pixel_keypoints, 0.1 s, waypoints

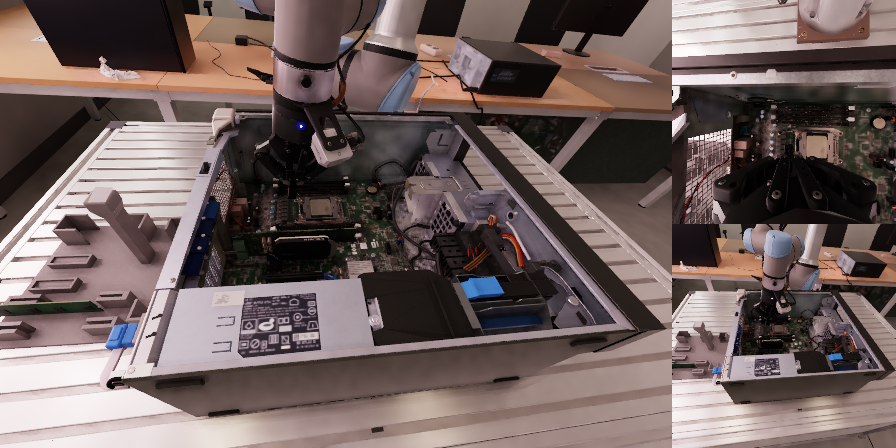R -78 -63 477, -19 65 73, 97 4 22, 1. Camera 389, 7 -67 -73

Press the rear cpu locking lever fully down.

R449330471434425473443427473
